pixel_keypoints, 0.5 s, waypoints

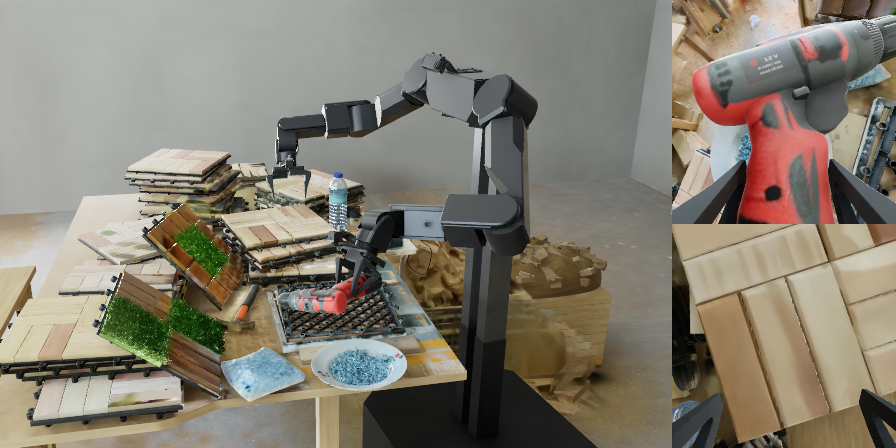R -153 -95 2322, 6 99 -10, -99 5 -11, 100. L 26 148 1598, -43 88 -20, -54 -8 84, 57. Camera 878, 0 -94 -34

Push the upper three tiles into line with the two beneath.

R447399506466451508433453506 L557536475531606469542613493
